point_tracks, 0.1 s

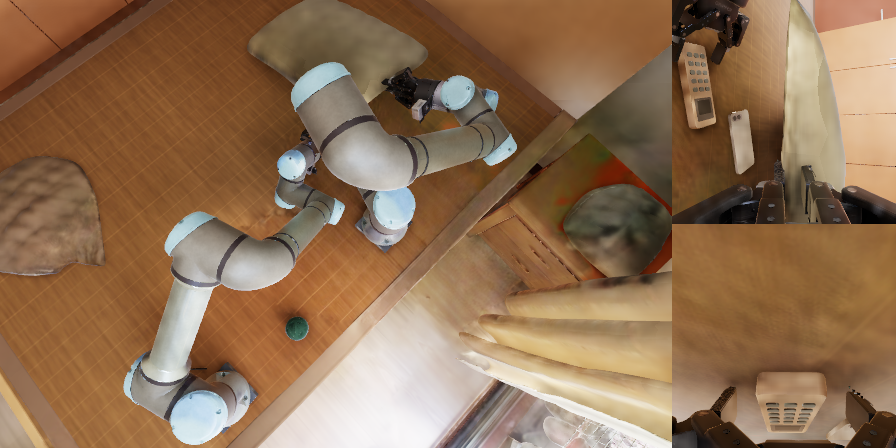R -20 -314 1250, 36 -49 80, -88 -46 12, 88. L 153 -423 1060, -78 -38 50, -28 -50 -82, 15. Camera 1141, 0 -25 -97
0: (316.9, 146.5, 1.155)
1: (343.8, 142.6, 1.244)
2: (317.3, 129.7, 1.257)
10: (422.1, 92.0, 1.000)
11: (385.4, 79.4, 1.046)
12: (387.4, 89.0, 1.075)

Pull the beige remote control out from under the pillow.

0: (316.9, 146.6, 1.155)
1: (338.8, 140.2, 1.246)
2: (322.2, 132.1, 1.254)
10: (422.1, 91.9, 1.000)
11: (385.9, 81.5, 1.052)
12: (386.9, 87.0, 1.068)
